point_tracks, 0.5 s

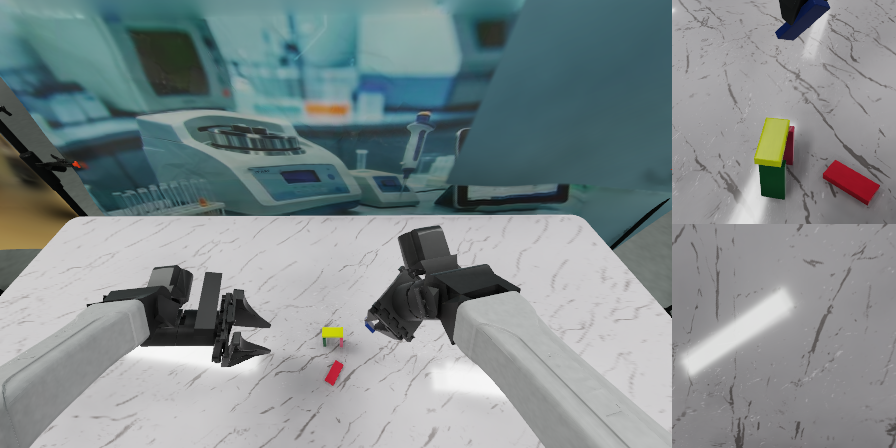R 67 183 515, -22 32 92, 70 71 -8, 16. L -138 220 532, 91 16 38, 16 72 -67, 46. Camera 619, -1 -69 -72
0: (400.3, 322.7, 0.404)
1: (365.4, 315.3, 0.516)
2: (379.1, 329.5, 0.513)
10: (195.5, 338.5, 0.487)
11: (264.0, 356.5, 0.510)
12: (264.7, 322.0, 0.554)

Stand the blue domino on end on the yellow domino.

0: (376.6, 289.5, 0.412)
1: (346.2, 310.3, 0.508)
2: (349.4, 321.3, 0.497)
